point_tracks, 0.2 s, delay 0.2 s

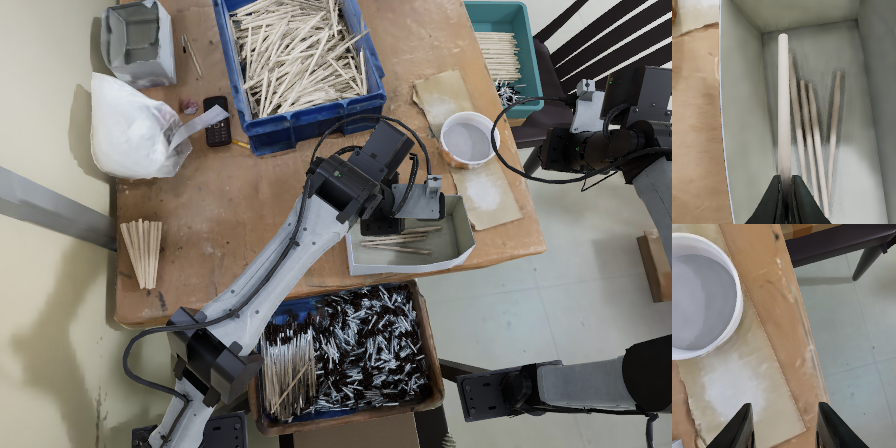R 390 -129 659, 5 -17 98, 99 11 -3, 32. L 110 -20 654, 48 15 86, 0 99 -17, 6. Camera 760, 0 -29 -96
0: (594.3, 150.9, 0.541)
1: (536.9, 151.1, 0.660)
2: (565.7, 154.0, 0.658)
10: (370.3, 199.0, 0.551)
11: (397.4, 219.8, 0.652)
12: (397.0, 205.8, 0.657)

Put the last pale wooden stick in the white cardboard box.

0: (594.2, 150.9, 0.541)
1: (536.8, 151.1, 0.660)
2: (565.6, 154.1, 0.658)
10: (392.3, 214.2, 0.586)
11: (414.8, 225.7, 0.690)
12: (413.4, 215.4, 0.693)
